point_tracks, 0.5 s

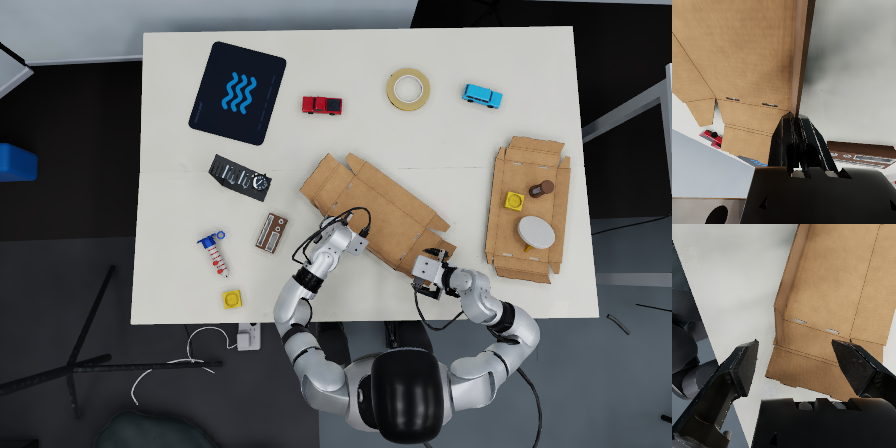R 207 110 1138, -48 -11 87, 34 -94 7, 80. L -13 -8 1189, -9 -23 97, -59 80 13, 2. Camera 1222, 0 -11 -99
0: (454.7, 279.1, 1.034)
1: (413.7, 287.9, 1.135)
2: (427.0, 249.5, 1.142)
10: (335.1, 232.6, 1.073)
11: (328.3, 224.5, 1.190)
12: (333.5, 217.5, 1.187)

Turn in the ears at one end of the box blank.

0: (443.3, 284.4, 1.038)
1: (404.2, 294.4, 1.139)
2: (416.8, 255.9, 1.148)
10: (337.4, 228.5, 1.072)
11: (328.2, 223.7, 1.189)
12: (332.8, 217.4, 1.188)
